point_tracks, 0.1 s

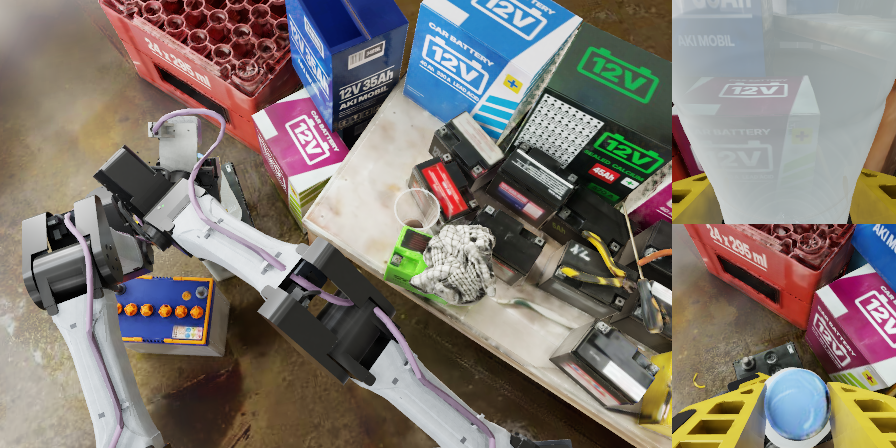R -222 -95 877, 0 -49 87, 100 -2 -1, 30. L -224 -44 1015, 86 -43 28, 51 80 -32, 59. Camera 892, 0 -35 -94
0: (177.1, 197.8, 0.772)
1: (180.3, 164.6, 0.877)
2: (211.8, 163.8, 0.876)
10: (152.0, 228.6, 0.982)
11: (223.7, 217.4, 1.002)
12: (204.8, 183.3, 1.027)

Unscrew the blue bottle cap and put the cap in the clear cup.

0: (177.2, 198.1, 0.772)
1: (183.8, 164.6, 0.877)
2: (208.6, 164.0, 0.876)
10: (152.0, 228.6, 0.982)
11: (221.9, 214.1, 1.004)
12: (206.5, 186.4, 1.025)
